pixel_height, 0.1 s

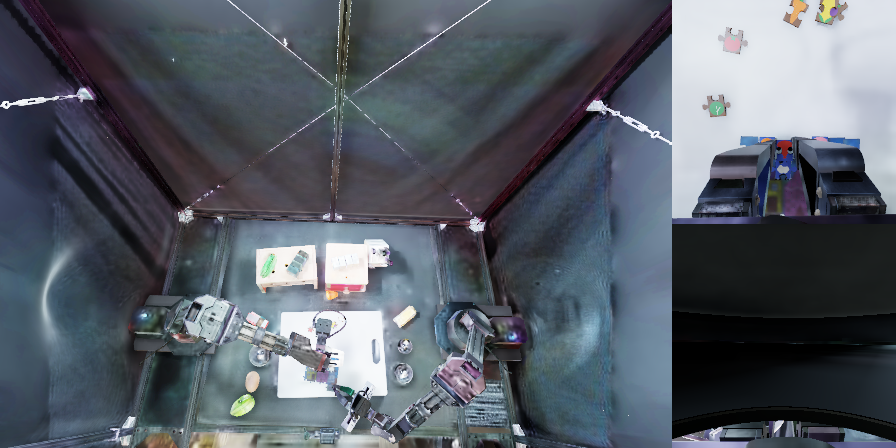R 42 1232 16, -77 34 54, -57 1 -82, 0. L -13 1227 112, 1 99 15, 99 1 -11, 11. Camera 1252, 3 90 44, 100 -4 0

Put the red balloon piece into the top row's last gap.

R336388016499501499500 L319356026501500500515
